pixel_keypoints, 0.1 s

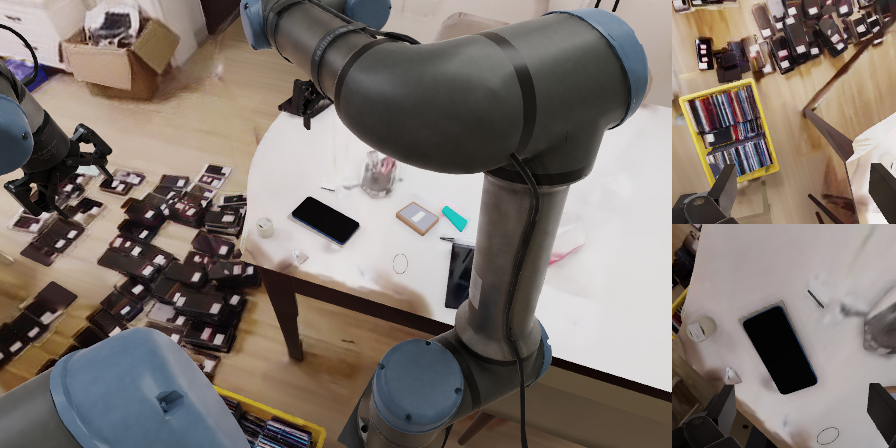R -20 -214 921, -6 75 66, 87 -29 40, 88. L -412 -46 713, 3 50 87, 56 -73 40, 87. Camera 818, -1 -62 -78

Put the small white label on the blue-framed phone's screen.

R452337533435421536476395537 L208389500279424501227495498
